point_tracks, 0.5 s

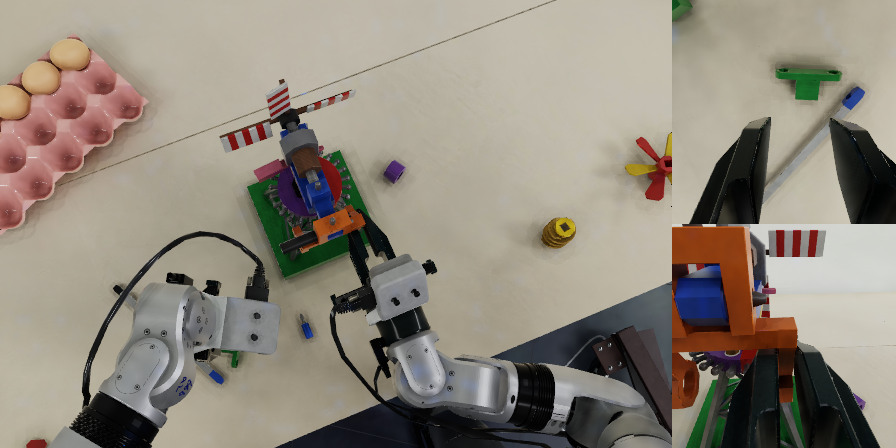R 22 -2 724, -39 -89 22, 92 -37 11, 8. L -131 118 761, 12 26 96, -10 96 -25, 33. Camera 829, 0 -28 -96
0: (404.7, 329.1, 0.698)
1: (344.7, 226.6, 0.723)
2: (369.3, 216.6, 0.726)
10: (178.2, 318.4, 0.646)
11: (211.7, 357.2, 0.754)
12: (218.6, 308.4, 0.768)

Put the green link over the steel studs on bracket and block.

0: (404.6, 329.2, 0.698)
1: (348.0, 225.4, 0.723)
2: (365.7, 218.2, 0.725)
10: (181.4, 323.7, 0.663)
11: (210.1, 363.7, 0.770)
12: (218.1, 316.9, 0.785)
